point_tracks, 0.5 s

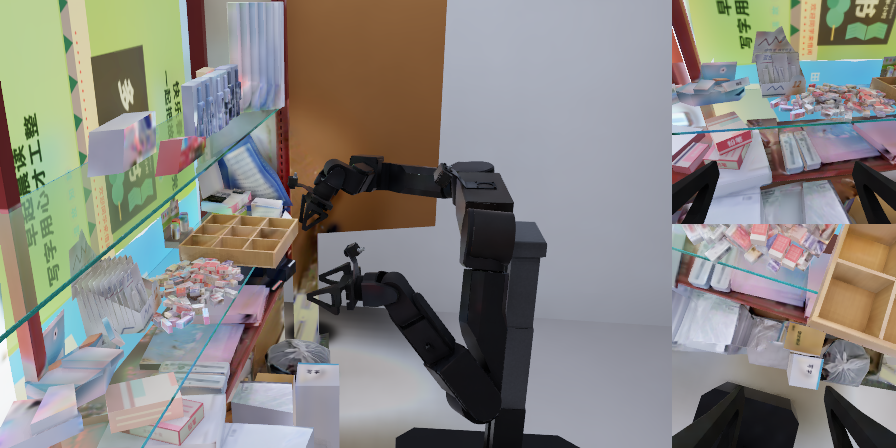R -89 -3 1921, -51 83 21, -18 -34 92, 59. L -40 143 1547, -97 0 26, 24 -33 91, 99. Base. Camera 806, 0 -94 -34
0: (326.3, 186.7, 1.897)
1: (306.4, 227.6, 1.885)
2: (302.6, 218.2, 1.958)
10: (370.2, 288.2, 1.516)
11: (325.0, 276.5, 1.601)
12: (311.0, 298.5, 1.492)
base: (0.000, 0.000, 0.000)

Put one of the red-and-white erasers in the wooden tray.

0: (326.3, 186.7, 1.896)
1: (306.4, 227.7, 1.884)
2: (302.6, 218.1, 1.958)
10: (370.2, 288.2, 1.516)
11: (325.0, 276.5, 1.601)
12: (310.9, 298.6, 1.492)
base: (0.024, 0.006, 0.000)
